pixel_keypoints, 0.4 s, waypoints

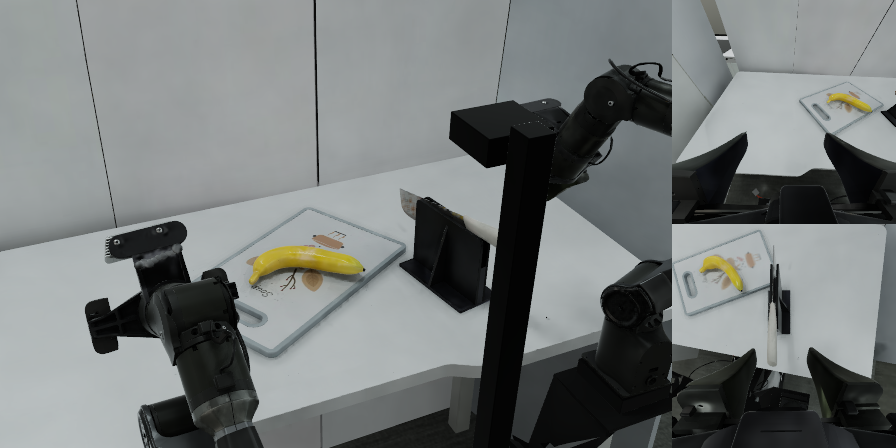R 278 -37 1189, -30 57 77, 83 -25 50, 64. L -205 93 941, -37 6 93, 90 -23 37, 100. Camera 800, 0 -85 -52

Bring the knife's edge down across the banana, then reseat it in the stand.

R688385533641488528680466522
